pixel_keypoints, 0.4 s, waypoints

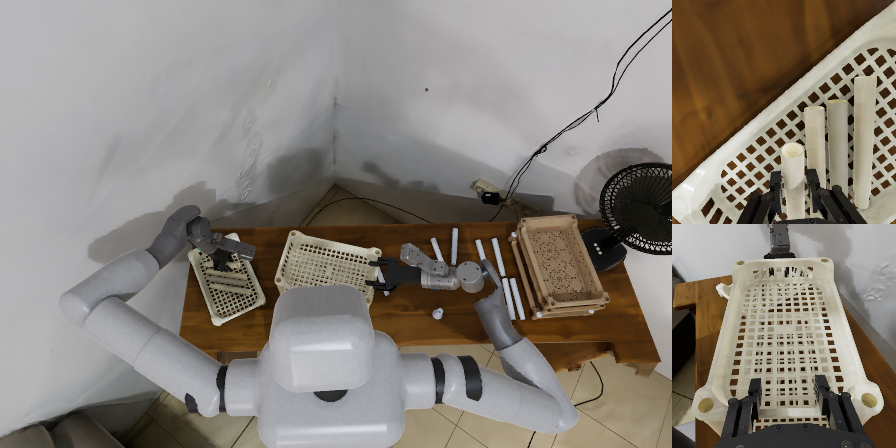R 97 134 1091, -91 0 42, 21 -87 45, 48. L -341 129 1286, 16 48 86, -16 88 -46, 22. Camera 1246, 1 -46 -89

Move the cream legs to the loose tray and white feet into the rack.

R579577500534589502538558498 L373524458386567454393534468
